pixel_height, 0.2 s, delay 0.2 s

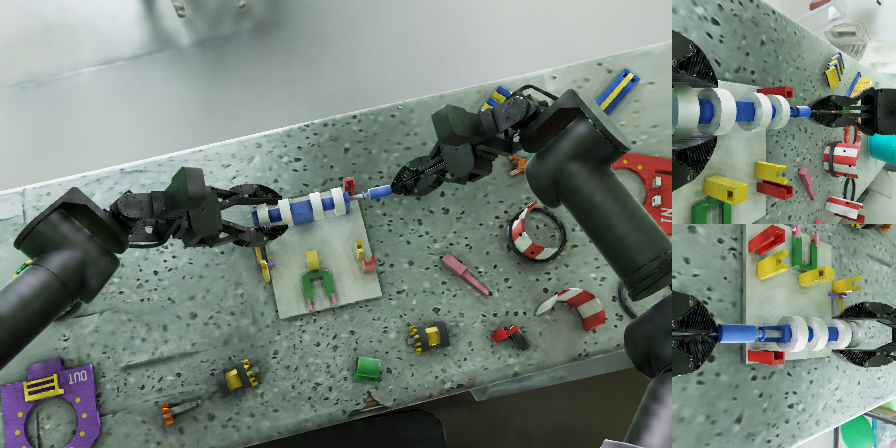R 107 965 383, -69 71 -16, -23 0 97, 0. L -98 964 335, 85 50 19, 22 0 -98, 43. Camera 1018, 0 95 31, 100 0 0

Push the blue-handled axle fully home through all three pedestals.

R400188052500500500500 L277216052499500501513
